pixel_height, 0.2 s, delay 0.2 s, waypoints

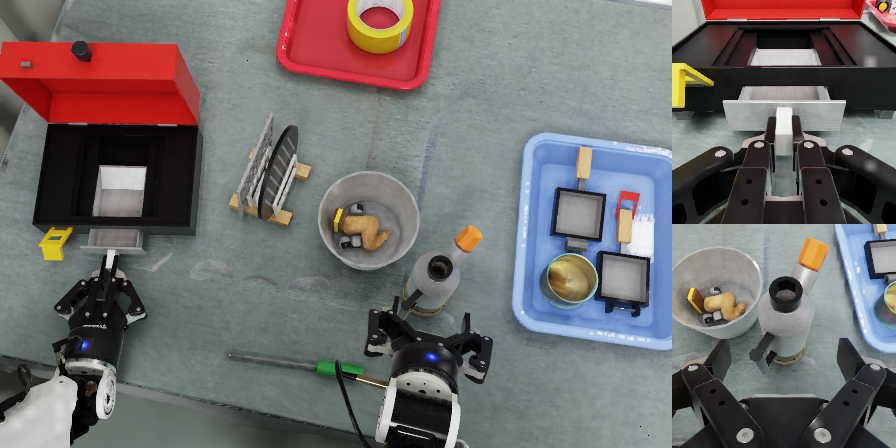R 120 874 167, 18 69 70, 97 0 -24, 87. L -338 1018 263, 2 24 97, 100 0 -2, 13. Camera 1052, 0 95 31, 100 0 0

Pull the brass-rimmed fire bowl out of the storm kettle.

R430310178500500501501 L113259033499500500487
